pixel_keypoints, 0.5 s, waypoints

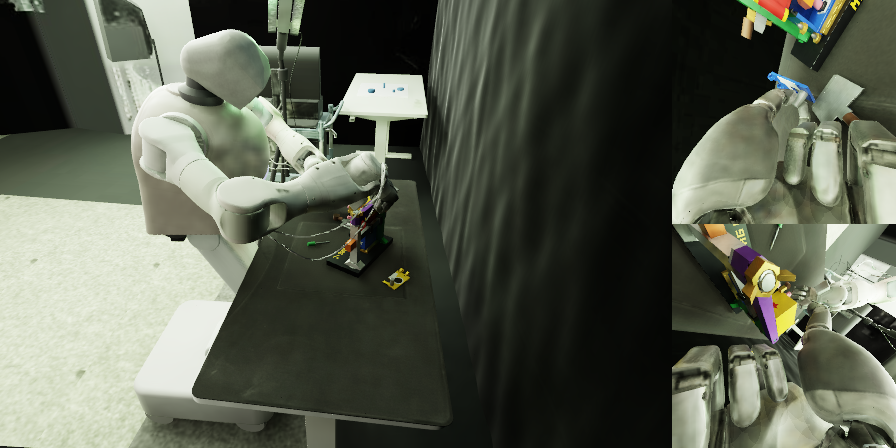R 96 -71 1207, -31 43 85, -95 -18 -26, 94, tips -67 -41 197, -71 -153 196, -28 -79 96, -7 -84 89, 10 -90 78. L 67 -58 1506, 58 66 -48, 3 57 82, 11, tips -39 84 190, -39 102 190, -25 77 97, -6 79 93, 13 85 83. Camera 816, 0 -85 -53

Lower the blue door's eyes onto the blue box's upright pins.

R548434500550470501513459499t500500500i500500500r500500500 L493455473511488464512483472m500500500r500500500l500500500
